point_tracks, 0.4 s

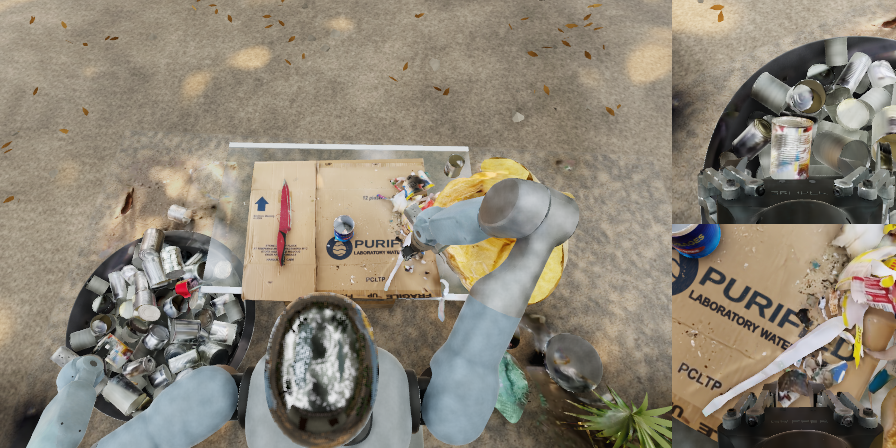R 235 101 1259, -3 34 94, 87 -45 19, 33. L -744 412 1245, -39 12 91, 58 -74 34, 97. Camera 1692, -2 -44 -90
0: (418.4, 245.0, 1.146)
1: (402.9, 259.7, 1.254)
2: (416.7, 252.0, 1.264)
10: (92.8, 362.9, 1.135)
11: (113.7, 339.5, 1.265)
12: (84.4, 371.4, 1.225)

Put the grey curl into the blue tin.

0: (418.7, 240.4, 1.121)
1: (403.7, 255.2, 1.229)
2: (415.9, 248.4, 1.238)
10: (92.7, 363.0, 1.135)
11: (113.7, 339.5, 1.265)
12: (84.4, 371.5, 1.225)
